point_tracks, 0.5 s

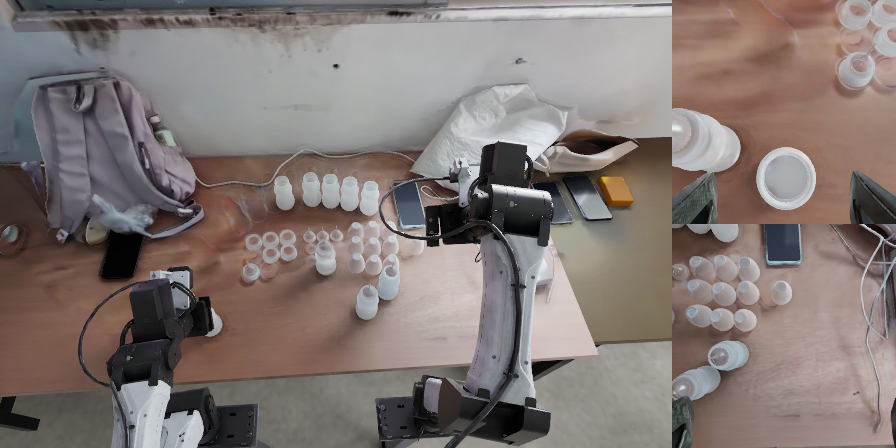R 222 6 722, 1 8 100, 100 -5 0, 98. L -299 169 823, -8 -14 99, 99 -11 6, 65. Camera 933, -1 -55 -83
0: (482.5, 221.1, 0.603)
1: (426.0, 228.9, 0.722)
2: (491.3, 225.3, 0.722)
10: (171.8, 329.1, 0.705)
11: (211.8, 303.4, 0.826)
12: (169.7, 308.4, 0.820)

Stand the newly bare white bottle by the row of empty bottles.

0: (482.4, 221.1, 0.603)
1: (426.0, 228.7, 0.722)
2: (491.2, 225.2, 0.722)
10: (181.3, 330.8, 0.749)
11: (218.0, 308.1, 0.871)
12: (177.8, 313.1, 0.865)
